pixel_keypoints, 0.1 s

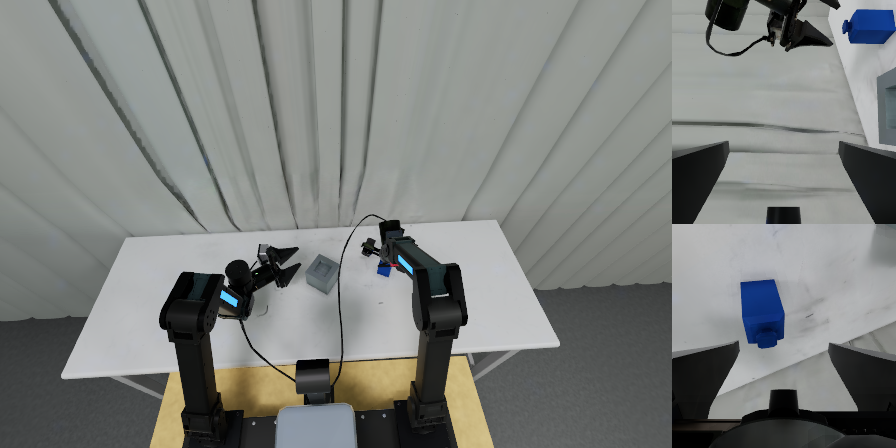R 163 115 1046, -1 20 98, -91 -41 8, 83. L -122 106 941, 82 -43 37, 0 65 76, 84. Camera 1002, 0 -64 -77

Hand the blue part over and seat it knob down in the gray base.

R549547500566562489534545506
